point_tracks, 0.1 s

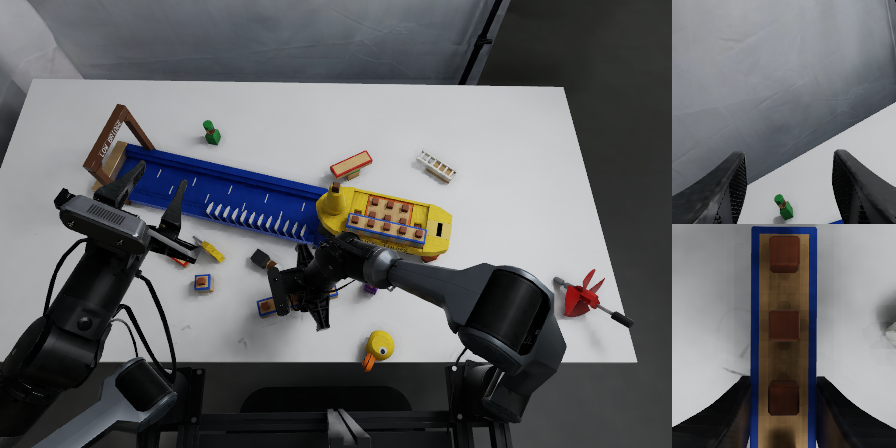R -70 145 807, -35 44 83, -27 -89 36, 31. L -223 -53 514, 24 -83 51, 87 42 27, 47. Camera 851, 2 -38 -92
0: (319.7, 277.1, 0.708)
1: (303.7, 309.7, 0.798)
2: (297.4, 285.0, 0.816)
10: (109.9, 265.3, 0.453)
11: (185.2, 193.5, 0.523)
12: (133.1, 169.9, 0.505)

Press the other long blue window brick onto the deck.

0: (319.4, 274.6, 0.693)
1: (301.2, 300.2, 0.788)
2: (298.7, 290.4, 0.795)
10: (110.1, 265.4, 0.453)
11: (185.3, 193.6, 0.523)
12: (133.0, 169.9, 0.505)
